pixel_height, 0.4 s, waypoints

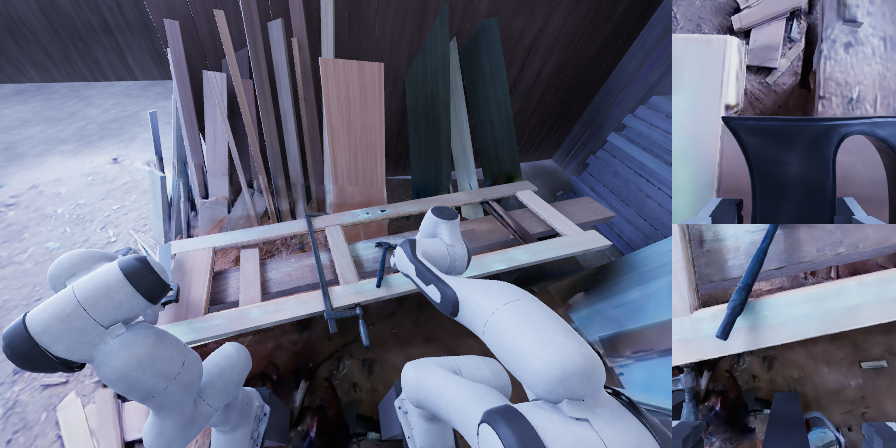R 275 744 471, -1 100 2, 100 1 3, 77. L -669 909 437, 0 100 -8, -31 7 95, 39. Camera 1059, 0 74 68, 100 1 0

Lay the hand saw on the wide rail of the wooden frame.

R418270315500500500501 L173303138500515500461
